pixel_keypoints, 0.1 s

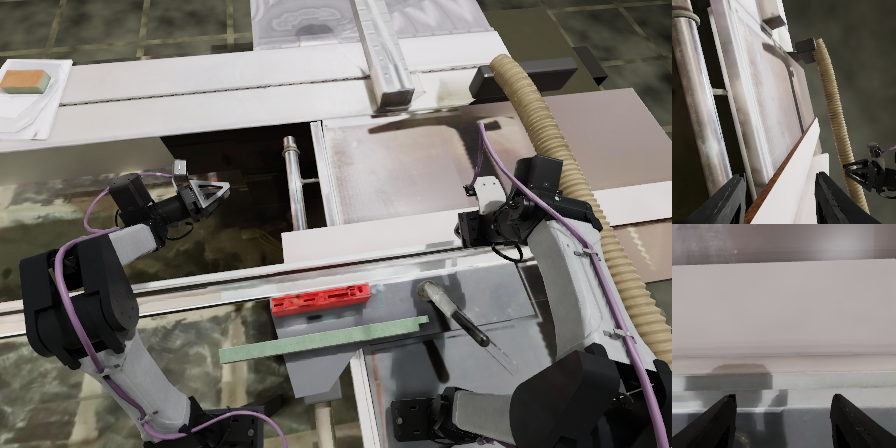R 281 12 677, -9 8 99, 99 -11 10, 48. L -259 -78 746, 83 -42 37, 29 -24 -93, 36. Camera 760, 3 -42 -91

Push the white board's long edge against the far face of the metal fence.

R671515487618518489651511490 L336481500388443496389457504
